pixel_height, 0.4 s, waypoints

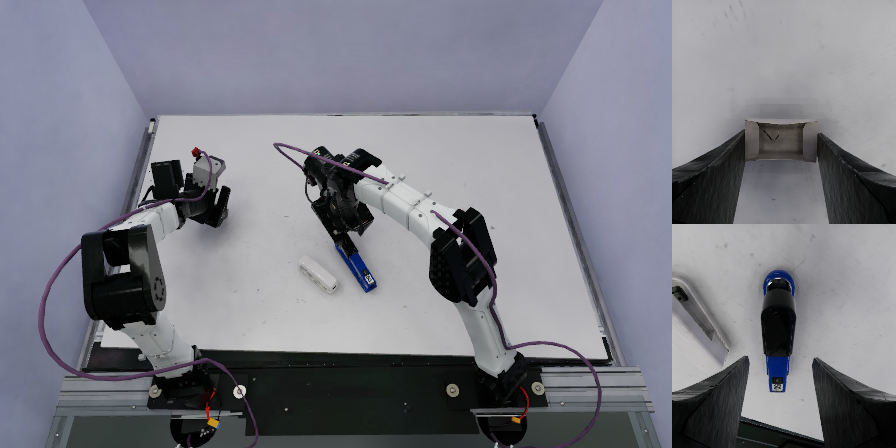R 16 859 480, -10 98 16, 85 0 53, 54. L -313 905 583, 29 70 66, 90 2 -43, 54. Camera 951, -1 86 51, 100 1 0

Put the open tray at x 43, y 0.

R348235092499499500499 L219215028495503498489
